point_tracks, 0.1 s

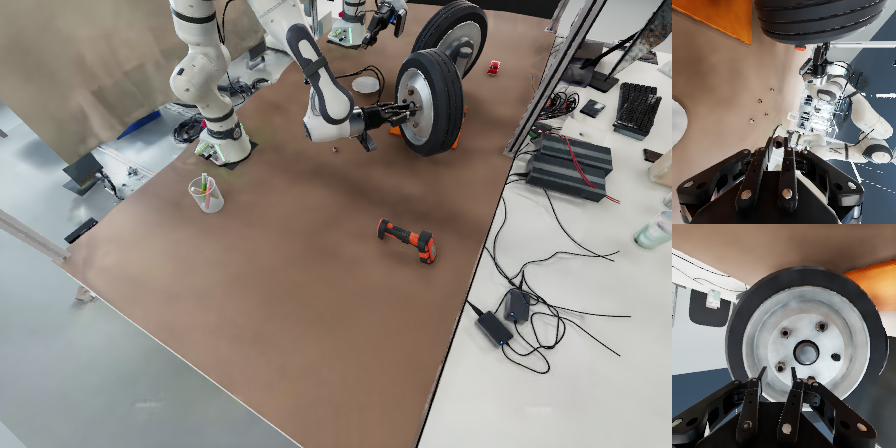R 243 -380 1008, 95 -26 18, -31 -65 69, 42. L 120 -742 1242, -53 84 -13, -4 -17 -98, 21. Camera 863, -2 -56 -83
0: (375.7, 116.9, 0.986)
1: (413.5, 113.7, 0.987)
2: (404.7, 106.4, 1.030)
10: (380.2, 21.5, 1.258)
11: (365.6, 39.7, 1.222)
12: (365.0, 47.2, 1.262)

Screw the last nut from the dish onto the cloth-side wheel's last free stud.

0: (370.6, 118.0, 0.984)
1: (408.4, 111.0, 0.980)
2: (399.2, 108.2, 1.031)
10: (375.8, 23.6, 1.260)
11: (361.7, 39.3, 1.215)
12: (361.4, 43.9, 1.234)
